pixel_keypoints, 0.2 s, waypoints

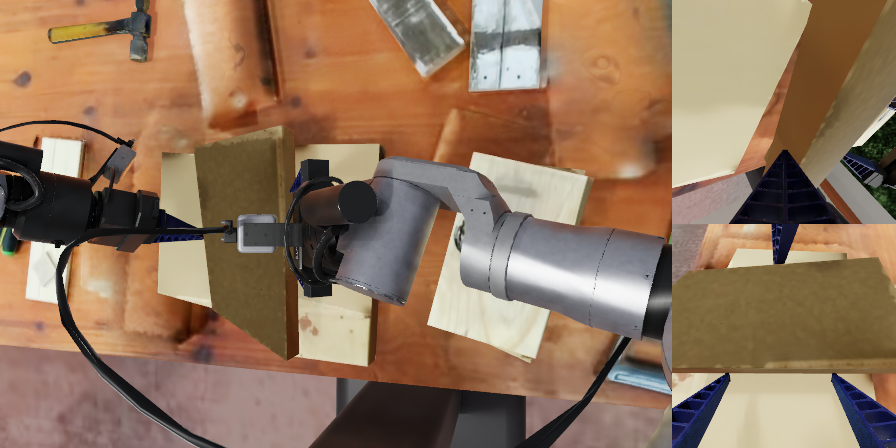R -56 7 747, -44 3 90, -3 -100 2, 103. L -195 14 789, 82 13 56, 56 -37 -74, 0. Camera 804, -30 -1 -95

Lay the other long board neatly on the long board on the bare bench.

R498514488457580487455449485 L293500483384514478378520479
